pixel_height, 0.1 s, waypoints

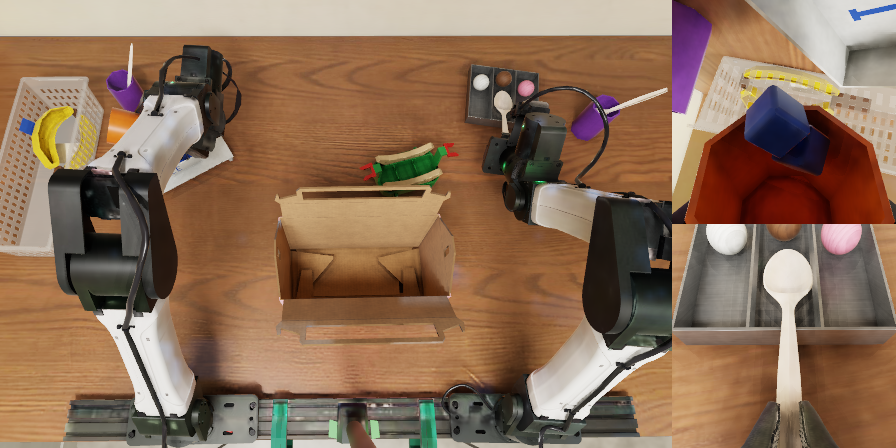R 329 744 425, 13 64 76, 99 -1 -15, 10. L -335 673 402, -80 56 21, -10 23 -97, 57. Camera 788, 1 94 33, 100 -1 0

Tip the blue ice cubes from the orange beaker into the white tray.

R506141044500500500490 L141135107497498506494
